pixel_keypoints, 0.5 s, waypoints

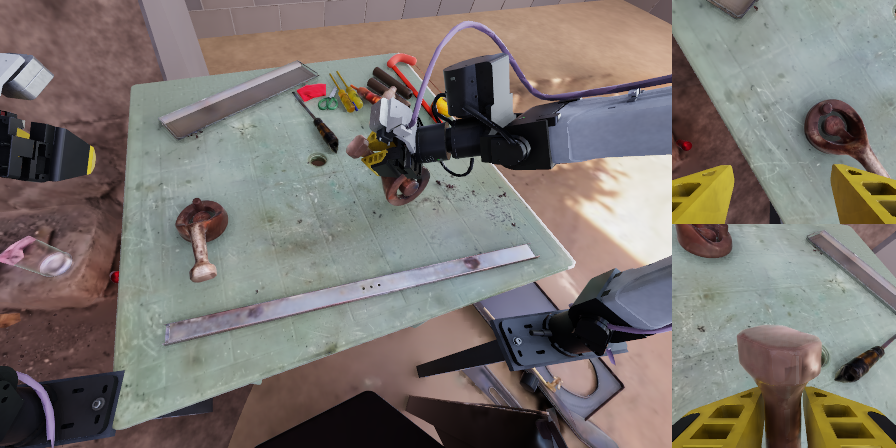R 59 -124 494, -85 1 53, 12 -97 21, 21. L -353 -88 365, 15 -2 99, 98 17 -15, 55. Camera 481, 6 -53 -85

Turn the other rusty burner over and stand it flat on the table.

R586374481510391431510372405 L175342661319383527292402605
